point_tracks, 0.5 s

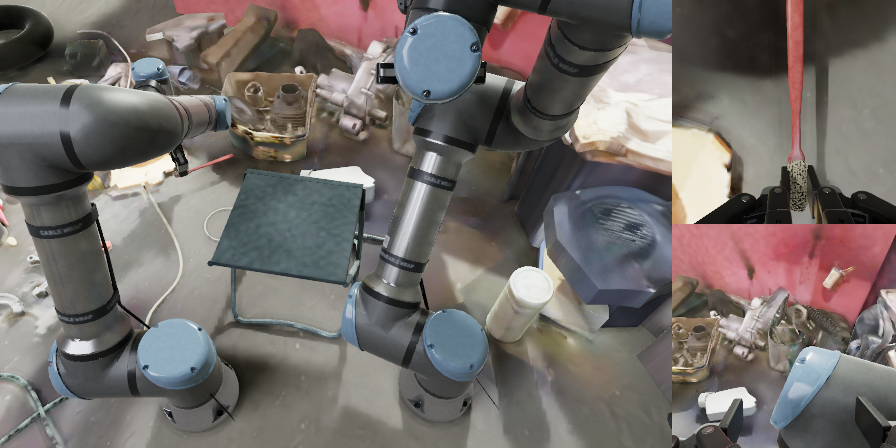R 140 -224 709, 16 -25 95, 99 5 -16, 88. L -421 -146 1279, -2 63 78, 51 68 -53, 17. Camera 971, 2 -63 -78
0: (430.9, 71.7, 0.595)
1: (392.9, 76.1, 0.718)
2: (465.2, 76.1, 0.701)
10: (170.8, 136.4, 1.186)
11: (184.1, 174.5, 1.270)
12: (179.6, 166.3, 1.289)

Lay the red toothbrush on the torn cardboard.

10: (116.2, 132.9, 1.198)
11: (132.8, 169.0, 1.286)
12: (130.0, 164.9, 1.296)
